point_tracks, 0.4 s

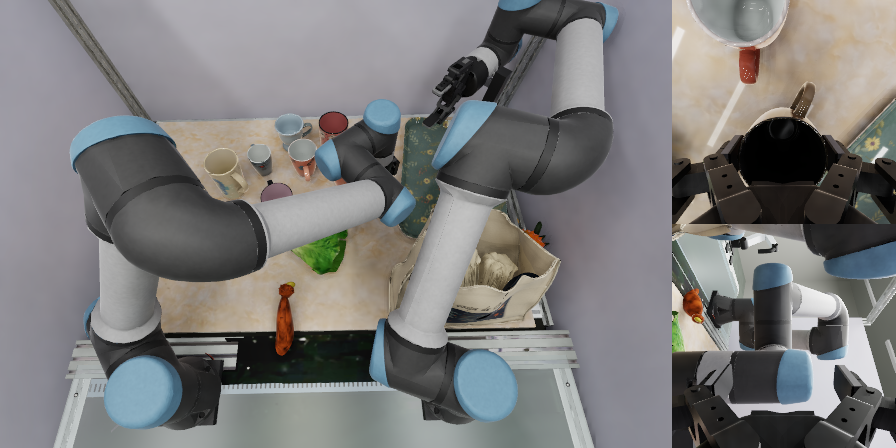R 206 -246 736, -70 64 -32, -1 -45 -89, 85. L 103 -98 958, 3 42 91, 85 -49 20, 65. Camera 909, -1 -44 -90
0: (464.8, 80.0, 0.774)
1: (426.8, 126.0, 0.783)
2: (438.7, 89.2, 0.689)
10: (376.4, 163.7, 0.849)
11: (385.6, 181.7, 0.967)
12: (360.3, 196.0, 0.950)

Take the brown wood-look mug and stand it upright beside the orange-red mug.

0: (465.9, 79.6, 0.770)
1: (427.8, 126.0, 0.780)
2: (439.7, 89.2, 0.686)
10: (376.4, 165.6, 0.858)
11: (379.3, 186.9, 0.971)
12: (366.0, 194.4, 0.962)
